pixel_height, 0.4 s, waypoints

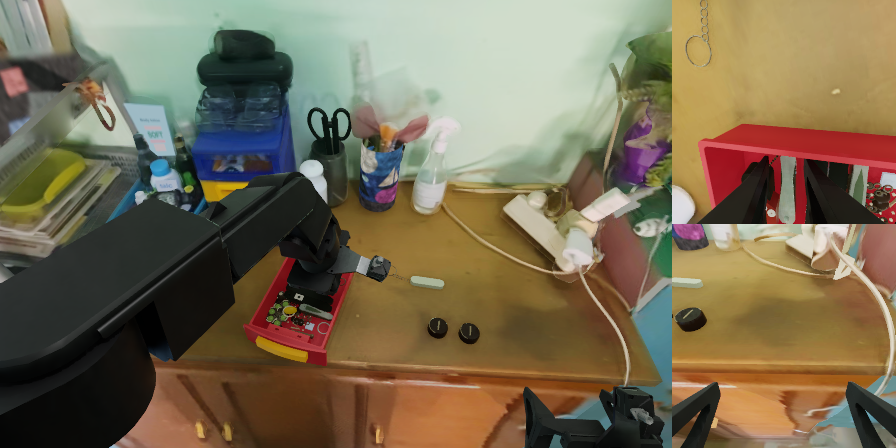R 306 536 191, 4 39 92, 100 0 -4, 99. L -10 525 371, 19 97 15, -32 21 -92, 27. Camera 550, 0 72 69, 100 1 0

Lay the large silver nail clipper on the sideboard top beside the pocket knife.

L333290011498500500501
